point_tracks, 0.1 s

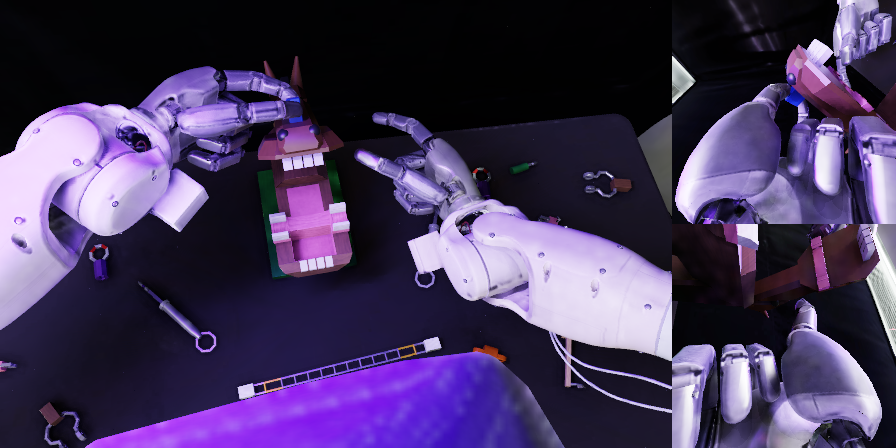R 44 -101 733, -95 -29 8, -23 52 -82, 94, tips -61 -40 194, -64 -156 199, -27 -77 97, -7 -80 92, 12 -87 82. L -44 -125 585, 99 2 15, -13 -40 91, 20, tips -45 77 188, -44 112 194, -27 81 96, -7 82 90, 12 88 79. Camera 798, 0 -42 -91
0: (456.9, 172.8, 0.723)
1: (376.1, 131.1, 0.780)
2: (360.7, 166.6, 0.686)
3: (-0.061, -0.040, 0.194)
4: (-0.064, -0.156, 0.199)
5: (-0.027, -0.077, 0.097)
6: (-0.007, -0.080, 0.092)
7: (0.012, -0.087, 0.082)
10: (177.3, 100.2, 0.567)
11: (293.1, 102.0, 0.603)
12: (295.3, 110.0, 0.566)
13: (-0.045, 0.077, 0.188)
14: (-0.044, 0.112, 0.194)
15: (-0.027, 0.081, 0.096)
16: (-0.007, 0.082, 0.090)
17: (0.012, 0.088, 0.079)

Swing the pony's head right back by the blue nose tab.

10: (175.5, 90.4, 0.569)
11: (291.2, 92.9, 0.603)
12: (293.1, 98.2, 0.568)
13: (-0.045, 0.076, 0.188)
